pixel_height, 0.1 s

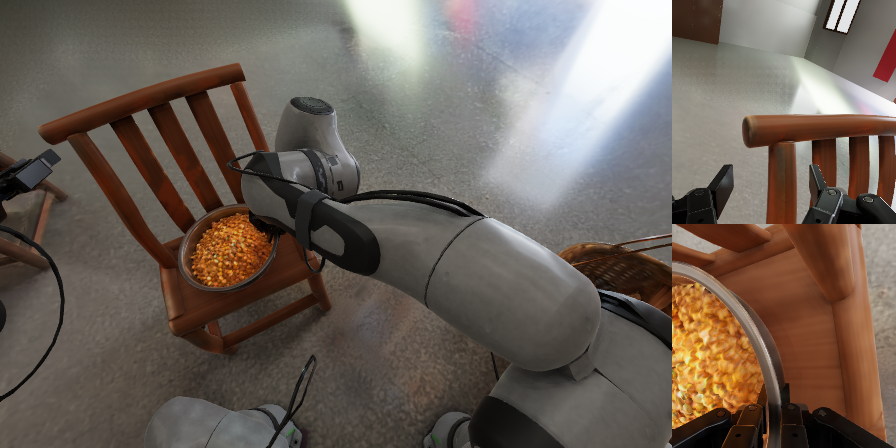R -187 630 356, -37 92 -14, 89 39 21, 12. L -543 374 377, 6 27 96, 96 -27 1, 66. Camera 1003, -5 85 52, 100 6 0

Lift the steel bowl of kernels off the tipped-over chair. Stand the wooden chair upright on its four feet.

R272236366504503503488 L038161629500500500501
